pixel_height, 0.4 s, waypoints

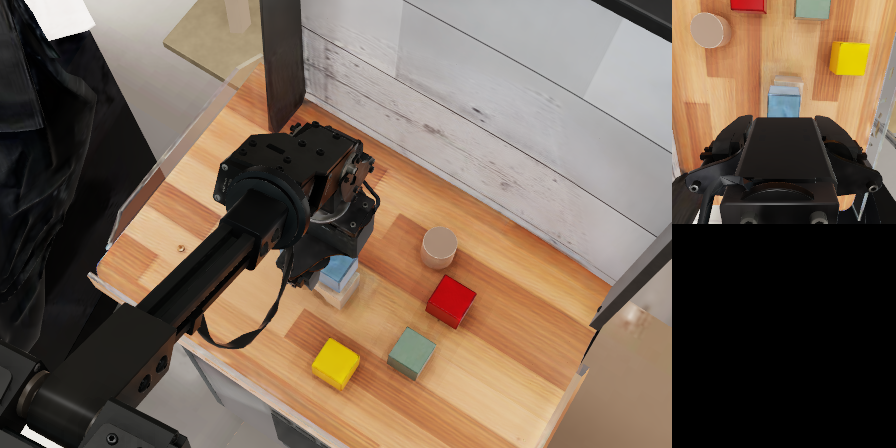R -10 689 252, 1 100 -1, -51 0 -86, 52. Camera 773, 0 93 36, 100 0 0

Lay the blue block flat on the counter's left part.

R323237082501503499501
